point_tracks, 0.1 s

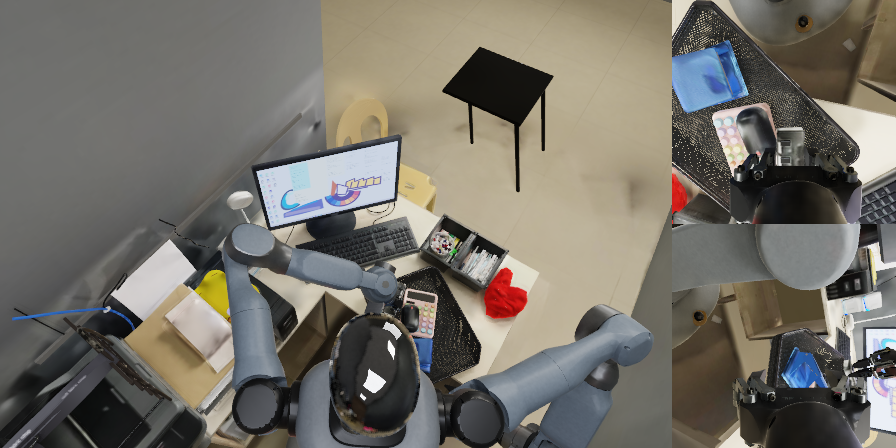R 330 500 1206, -60 -21 77, -31 -83 -46, 80. L 181 266 1343, 24 36 90, -89 -29 36, 37. Camera 1400, -1 -53 -85
0: (485.3, 419.1, 1.113)
1: (452.1, 406.4, 1.229)
2: (445.9, 384.4, 1.182)
10: (386.9, 298.4, 1.235)
11: (383.6, 302.6, 1.353)
12: (400.0, 309.0, 1.333)

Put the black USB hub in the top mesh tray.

0: (485.3, 419.1, 1.113)
1: (452.1, 406.3, 1.229)
2: (445.9, 384.4, 1.182)
10: (386.3, 300.2, 1.248)
11: (385.4, 305.2, 1.363)
12: (397.0, 309.7, 1.348)
